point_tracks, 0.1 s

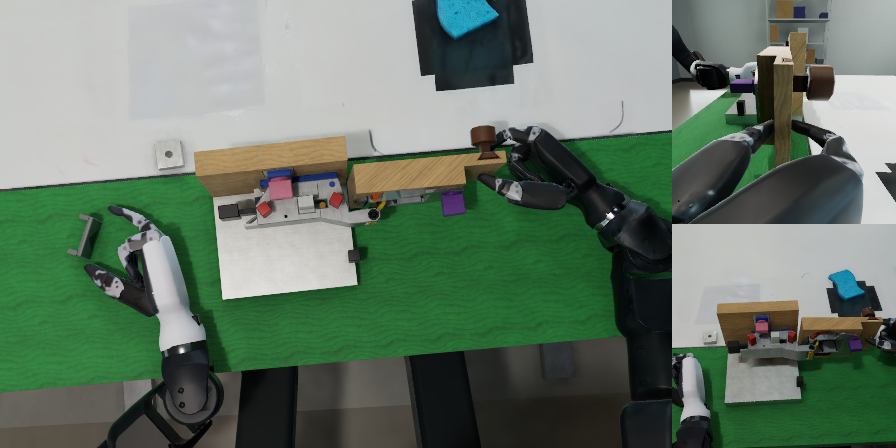R 177 -69 1151, -99 11 -2, -12 -99 12, 13, tips 6 99 171, 8 133 184, -6 94 121, -25 98 124, -43 98 120. L -292 26 1190, -94 -25 23, 28 -95 11, 67, tips 4 103 166, 4 190 165, 14 113 108, 34 116 106, 51 119 104. Camera 1218, 0 -13 -99
0: (580.3, 155.6, 1.153)
1: (484.0, 180.3, 1.149)
2: (480.3, 153.4, 1.153)
3: (0.006, 0.099, 0.171)
4: (0.008, 0.133, 0.184)
5: (-0.006, 0.094, 0.121)
6: (-0.025, 0.098, 0.124)
7: (-0.043, 0.098, 0.120)
10: (188.9, 270.1, 1.163)
11: (112.9, 211.6, 1.195)
12: (91.1, 278.1, 1.185)
13: (0.004, 0.103, 0.166)
14: (0.004, 0.190, 0.165)
15: (0.014, 0.113, 0.108)
16: (0.034, 0.116, 0.106)
17: (0.051, 0.119, 0.104)

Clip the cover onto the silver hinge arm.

0: (580.4, 155.6, 1.153)
1: (483.3, 174.9, 1.149)
2: (481.0, 158.7, 1.152)
4: (0.009, 0.132, 0.184)
10: (182.2, 268.5, 1.166)
11: (107.0, 208.3, 1.199)
12: (83.9, 279.1, 1.188)
13: (0.004, 0.104, 0.165)
14: (0.004, 0.189, 0.165)
